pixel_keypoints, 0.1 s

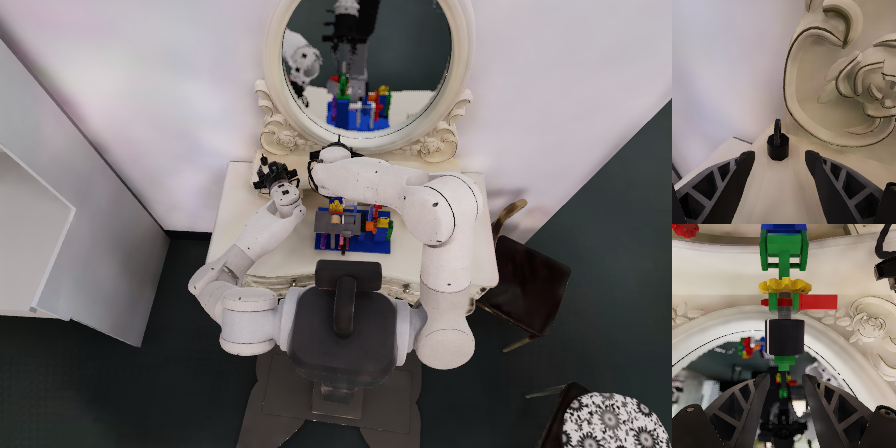R 7 -220 1141, 4 -38 93, -100 -6 2, 31. L -232 -198 1357, -35 -59 72, 93 -32 19, 44. Camera 1242, 1 -47 -88

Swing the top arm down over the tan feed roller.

R501401500510388500495386500 L442443504441413503426420505
